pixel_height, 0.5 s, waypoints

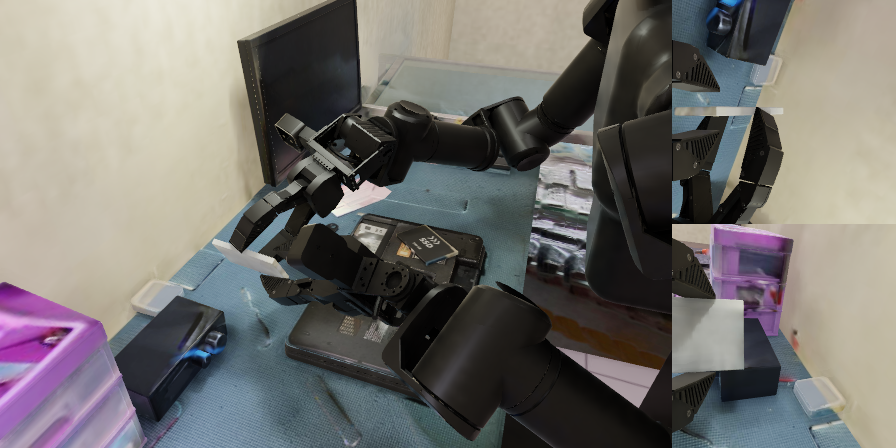R -131 463 577, -69 47 -56, 22 86 45, 70. L -81 456 541, -67 43 61, 39 -50 77, 37. Camera 604, 0 58 82, 100 0 0

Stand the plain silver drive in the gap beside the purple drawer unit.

R247256141500500500491 L278268148500500500463
